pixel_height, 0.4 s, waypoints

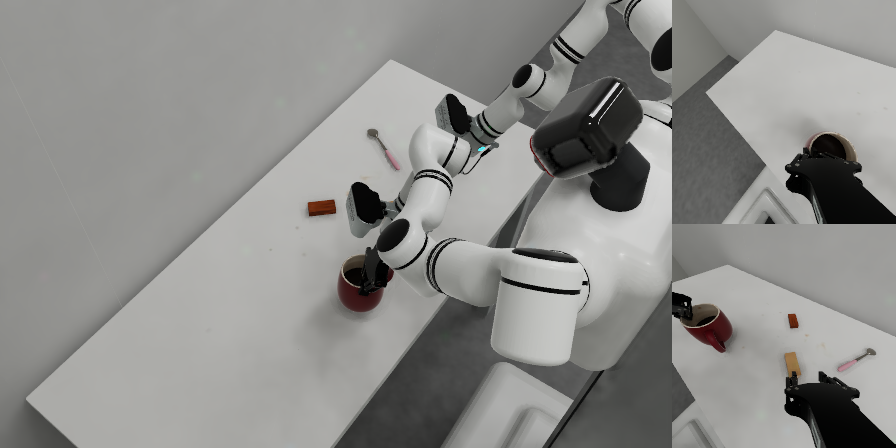R 174 1128 949, -56 83 0, -2 -1 100, 46. L 49 1095 673, -35 91 -21, -12 18 98, 6. Camera 1199, 0 80 60, 100 0 0

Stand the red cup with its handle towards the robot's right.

R422187071500487499501 L374291095499490500494
